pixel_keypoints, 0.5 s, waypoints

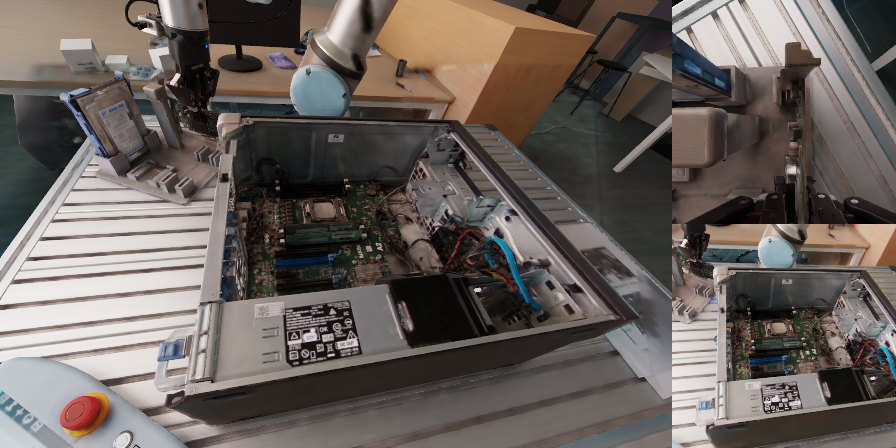R -310 -251 609, -20 68 70, 29 -64 71, 16. Camera 410, 13 -65 -75

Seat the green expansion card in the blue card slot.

R355103202365211256371209244
